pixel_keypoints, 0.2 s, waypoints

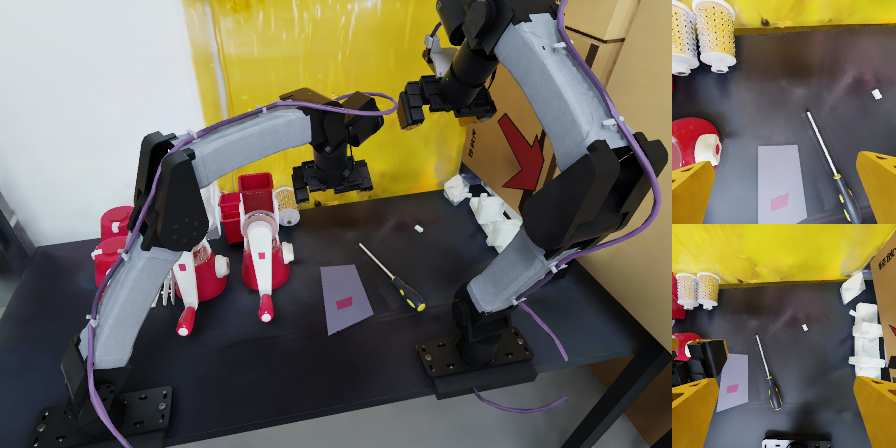R 175 -180 722, -13 31 94, 98 -12 18, 93. L -7 -62 828, 2 36 93, 98 -18 5, 92. Camera 665, 1 -77 -63

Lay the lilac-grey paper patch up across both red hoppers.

R628281500568351499630344501 L504467562530497555475512550
